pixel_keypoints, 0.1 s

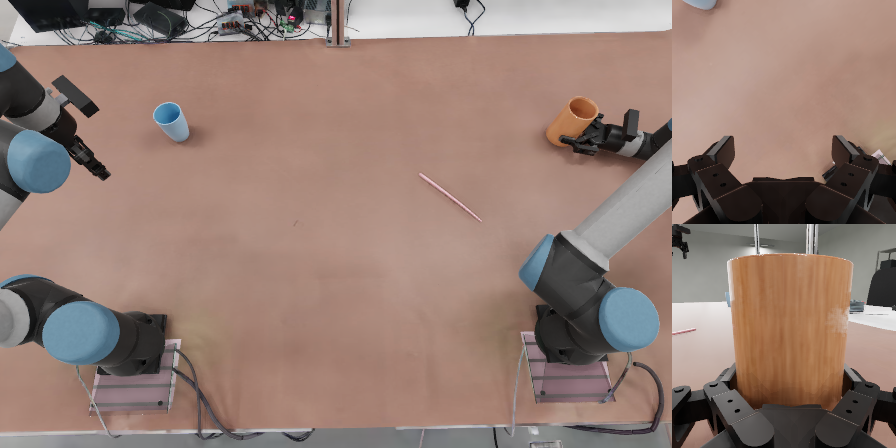R 672 -287 1180, -93 -30 19, 35 -87 36, 81. L -504 -126 828, 2 39 92, 75 60 -28, 85. Camera 1033, -1 -38 -92

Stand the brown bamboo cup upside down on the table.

R771370496726365502729341490
